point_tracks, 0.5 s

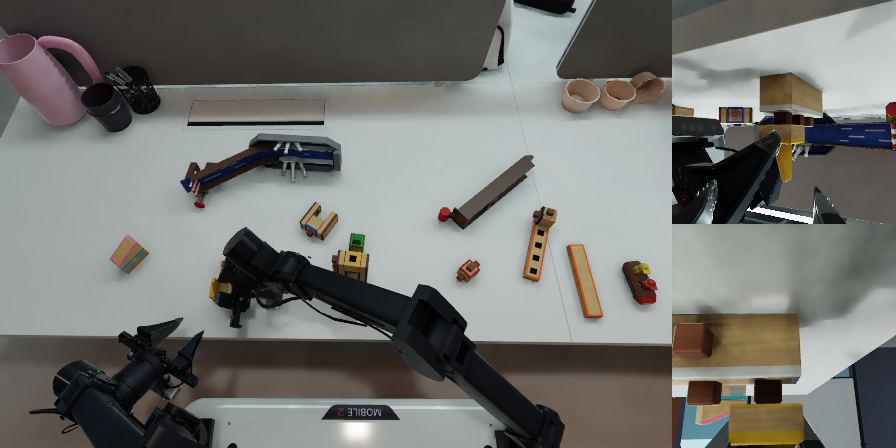R -238 134 848, -70 30 64, -4 89 -45, 31. L -280 200 787, 43 -46 78, -88 -42 23, 49. Camera 865, -4 -46 -89
0: (253.2, 276.9, 0.771)
1: (221.4, 277.9, 0.859)
2: (217.2, 301.9, 0.836)
10: (137.4, 377.1, 0.693)
11: (173.8, 321.2, 0.795)
12: (202.7, 338.6, 0.779)

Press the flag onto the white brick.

0: (254.3, 278.1, 0.776)
1: (222.3, 286.5, 0.860)
2: (220.7, 295.8, 0.850)
10: (137.3, 377.1, 0.693)
11: (173.6, 321.1, 0.795)
12: (202.7, 338.6, 0.778)
